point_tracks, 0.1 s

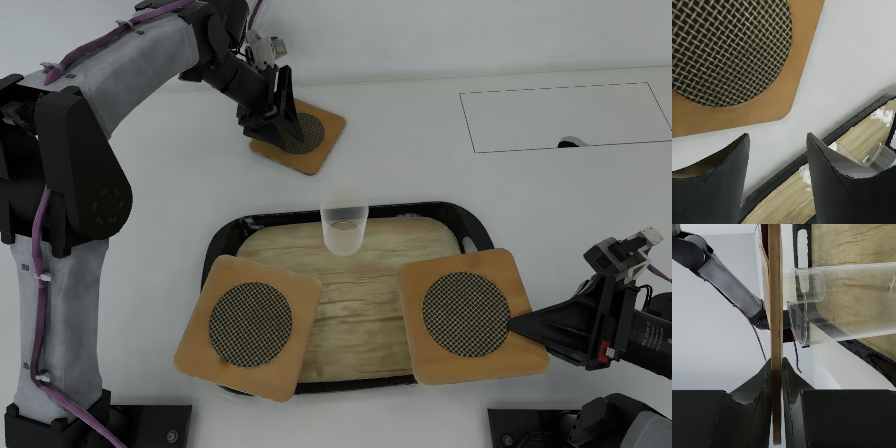R 215 115 414, -87 -34 35, 18 44 88, 6. L -83 -155 630, 58 25 77, 81 -12 -57, 43. Camera 576, -1 -40 -92
0: (640.2, 372.5, 0.372)
1: (522.8, 320.4, 0.403)
2: (516.8, 324.7, 0.426)
10: (235.4, 101.7, 0.537)
11: (302.9, 132.1, 0.612)
12: (276.7, 141.2, 0.648)

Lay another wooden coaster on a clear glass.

0: (636.7, 375.3, 0.372)
1: (521.1, 320.6, 0.403)
2: (515.6, 324.2, 0.420)
10: (235.8, 103.3, 0.541)
11: (302.6, 134.0, 0.616)
12: (276.5, 143.1, 0.651)
